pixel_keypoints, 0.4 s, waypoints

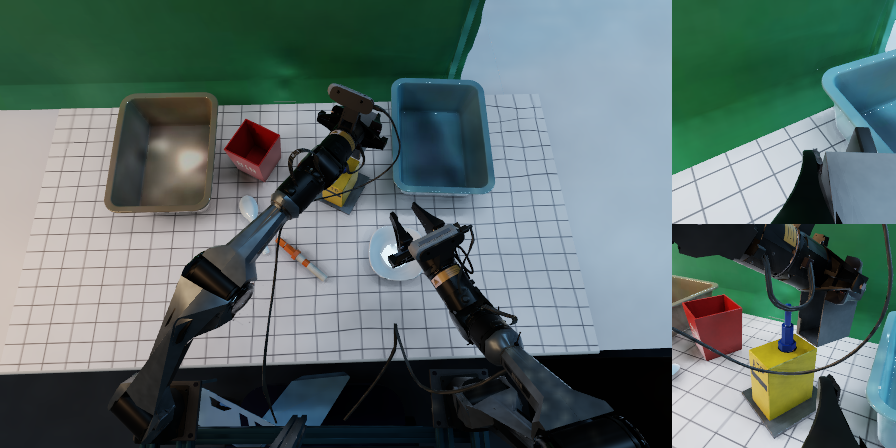R 130 -18 739, -44 -79 42, 89 -42 15, 39. L 59 -228 824, 38 -60 70, 90 42 -13, 52. Camera 878, 1 -33 -94

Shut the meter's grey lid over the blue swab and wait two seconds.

R605566498554495497585475498 L494391444532365456504345456
